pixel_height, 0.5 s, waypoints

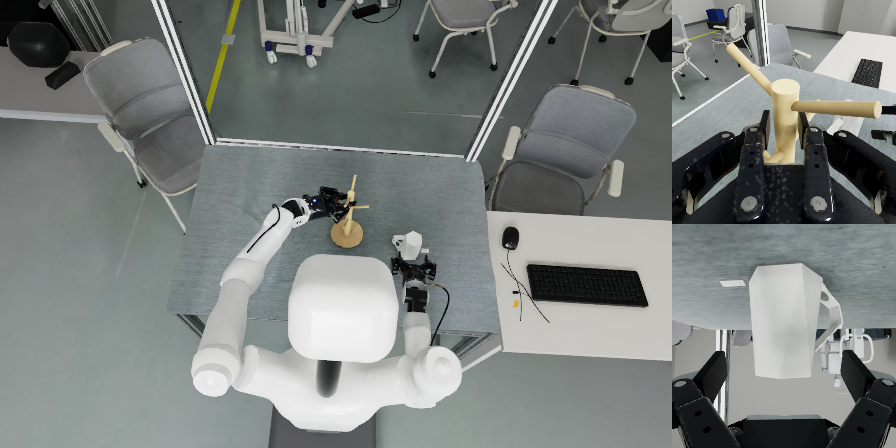R 298 1275 602, 13 44 89, -99 0 15, 88. L 76 1127 728, 86 30 42, 44 1 -90, 31. Camera 1362, 2 87 49, 100 -3 0

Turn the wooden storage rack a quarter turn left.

R412255087500500500501 L350200237499462500469
